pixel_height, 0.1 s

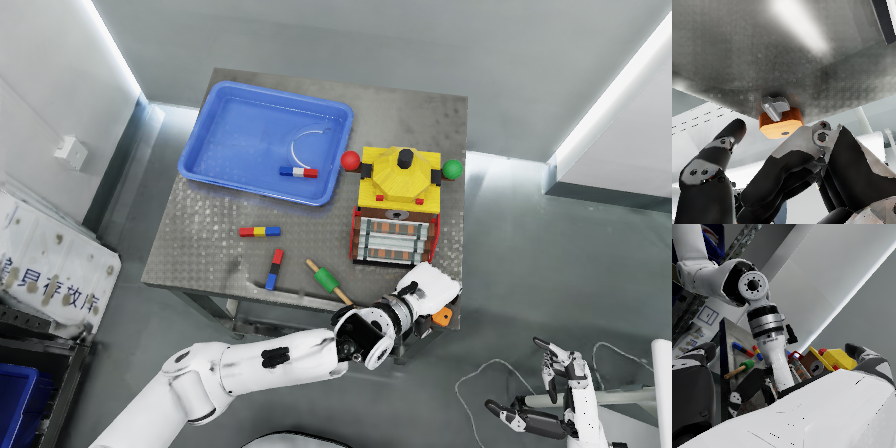R 243 623 55, -89 -15 44, 43 -64 64, 105, tips -4 64 214, -2 190 204, -15 117 145, -33 120 143, -51 125 142. L 187 784 171, 58 70 -41, 67 -12 73, 56, tips 86 87 178, 89 171 184, 74 120 126, 90 120 117, 107 125 111. Camera 799, 0 91 41, 100 0 0

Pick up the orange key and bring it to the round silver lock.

L441315008499500500497t500500500i500500500
